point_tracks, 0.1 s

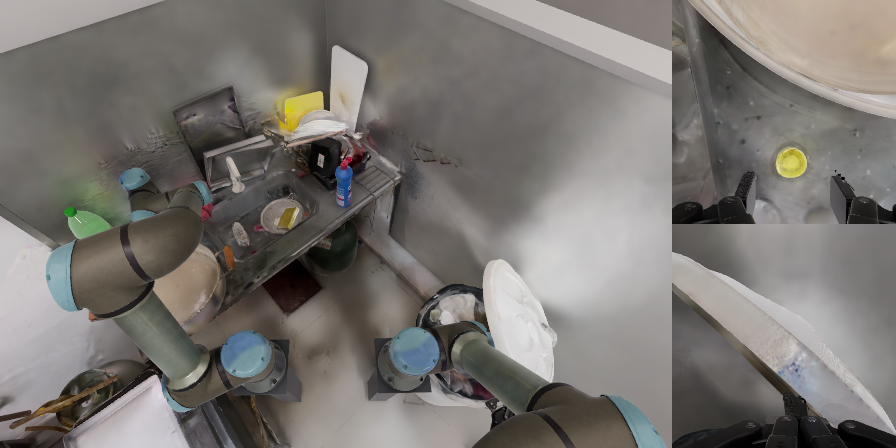R 521 482 930, 49 -71 51, 87 40 -27, 1. L -596 32 1203, 0 54 84, -86 44 -28, 56. Camera 1099, -1 -54 -84
0: (505.8, 432.0, 0.869)
1: (510.9, 387.2, 0.933)
2: (518.1, 391.0, 0.927)
10: (163.7, 214.6, 1.102)
11: (168.1, 237.0, 1.193)
12: (188.0, 228.1, 1.214)

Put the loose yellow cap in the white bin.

0: (505.7, 432.0, 0.869)
1: (511.0, 387.3, 0.933)
2: (518.0, 391.0, 0.927)
10: (167.0, 218.5, 1.123)
11: (171.0, 240.3, 1.214)
12: (190.7, 231.5, 1.235)
